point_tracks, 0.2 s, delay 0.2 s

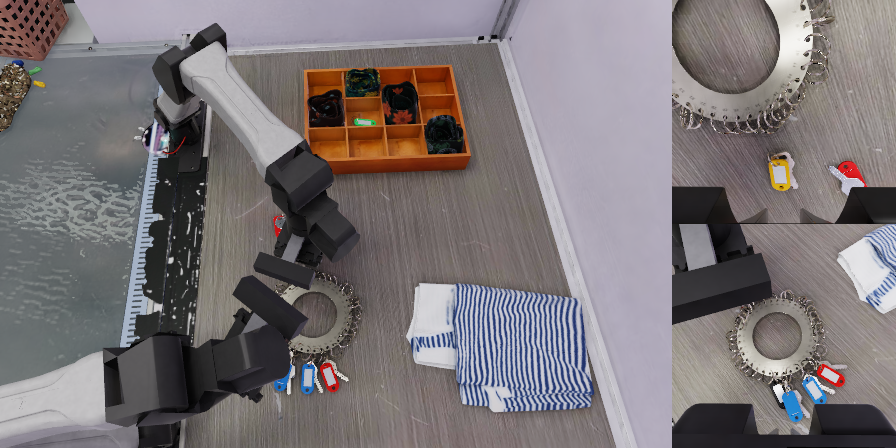R -107 204 674, 34 -2 94, 79 55 -27, 10. L -39 11 853, -3 44 90, -94 -31 12, 27. Camera 832, 0 -45 -89
0: (215.4, 392.8, 0.561)
1: (255.7, 356.2, 0.678)
2: (271.1, 369.1, 0.670)
10: (314.5, 198.4, 0.745)
11: (303.4, 226.1, 0.856)
12: (327.2, 234.1, 0.850)

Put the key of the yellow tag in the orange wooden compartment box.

0: (215.2, 392.9, 0.561)
1: (255.2, 355.9, 0.678)
2: (271.3, 369.4, 0.669)
10: (313.9, 201.1, 0.739)
11: (303.4, 228.7, 0.850)
12: (327.7, 237.0, 0.844)
